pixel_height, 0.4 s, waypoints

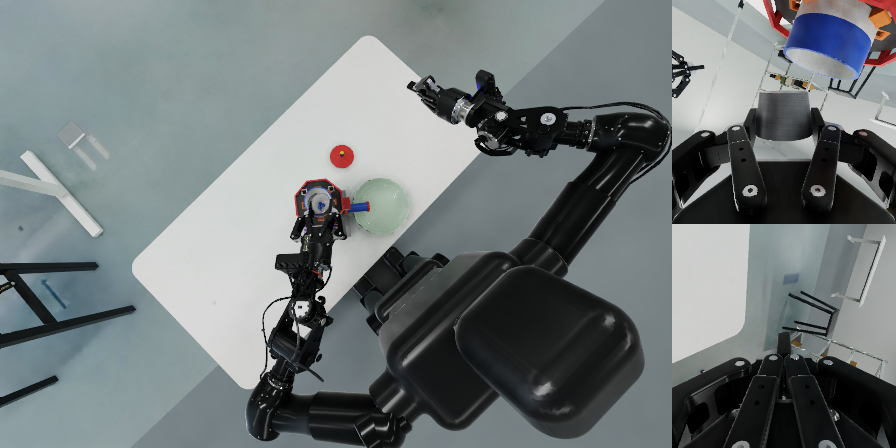R 194 858 451, -59 50 63, -46 -85 25, 0. L -41 840 133, 10 33 94, -93 36 -3, 51. Camera 1173, -1 99 10, 100 1 0

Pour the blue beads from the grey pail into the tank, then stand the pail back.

R413086315500500500500 L336204330485504447460
